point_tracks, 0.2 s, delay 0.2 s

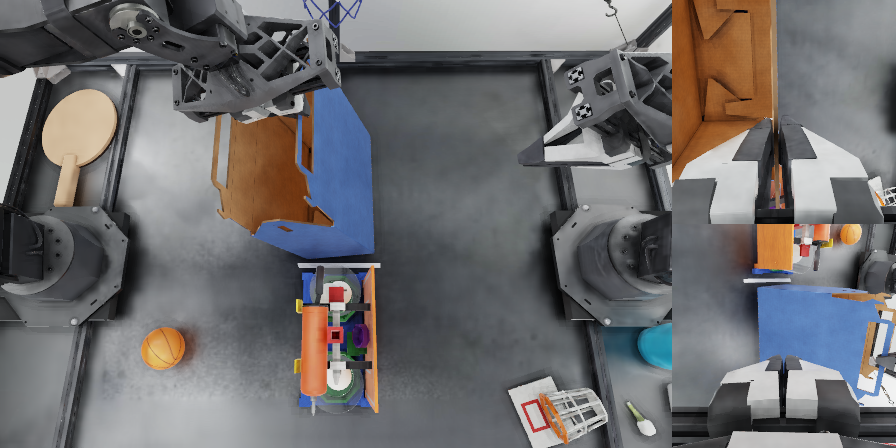R 192 -65 385, -58 23 78, -82 -14 -56, 0. L -41 -126 427, 37 6 93, 93 -11 -36, 2. Camera 688, -1 -29 -96
0: (689.5, 98.5, 0.291)
1: (538.1, 160.3, 0.391)
2: (527.0, 155.6, 0.380)
10: (230.3, 57.7, 0.316)
11: (307.9, 105.6, 0.423)
12: (289.6, 110.0, 0.431)

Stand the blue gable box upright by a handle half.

0: (689.9, 98.8, 0.291)
1: (538.3, 160.5, 0.391)
2: (527.3, 155.7, 0.380)
10: (294.8, 68.9, 0.323)
11: (351.8, 115.6, 0.432)
12: (334.7, 119.1, 0.439)
